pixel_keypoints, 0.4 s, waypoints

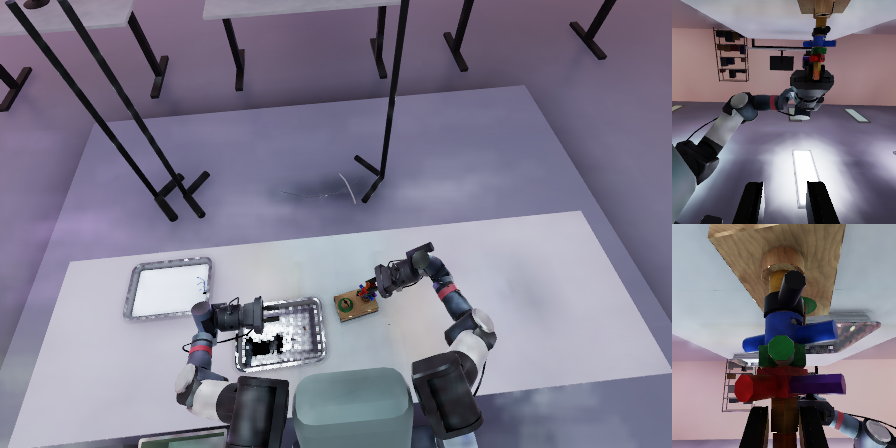R 123 235 1323, -78 41 47, 11 83 -54, 17. L -202 309 1219, 99 -9 5, -10 -83 55, 24. Camera 1422, -2 -53 -85

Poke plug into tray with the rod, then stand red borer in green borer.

R560577501532583505533604497 L407638500442622502442644498
